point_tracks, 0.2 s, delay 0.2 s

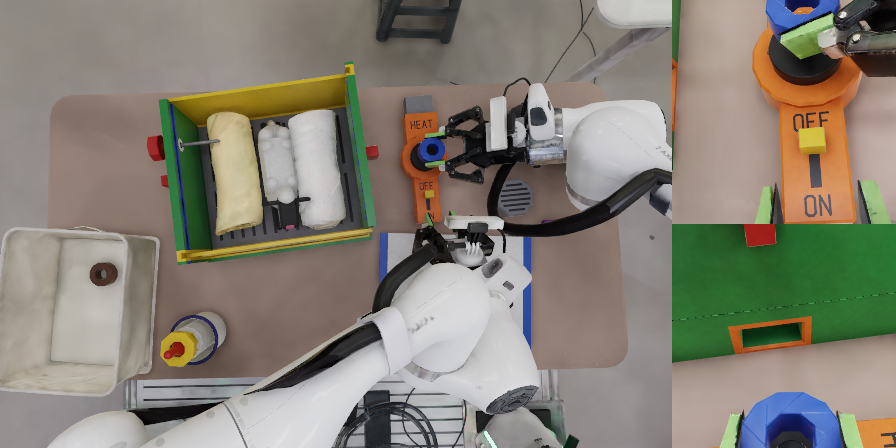R 181 -139 765, -88 2 47, 0 -100 6, 49. L 192 -9 745, -6 -66 75, 100 -9 1, 42. Camera 845, -1 -6 -100
0: (499.0, 143.5, 0.709)
1: (431.4, 168.7, 0.763)
2: (431.0, 133.0, 0.767)
10: (458.8, 267.4, 0.655)
11: (456.4, 218.0, 0.745)
12: (423.4, 220.8, 0.745)

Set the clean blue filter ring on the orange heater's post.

0: (495.6, 145.3, 0.721)
1: (429.2, 159.7, 0.776)
2: (429.1, 144.9, 0.778)
10: (458.8, 267.5, 0.655)
11: (456.5, 218.1, 0.745)
12: (423.2, 220.9, 0.745)
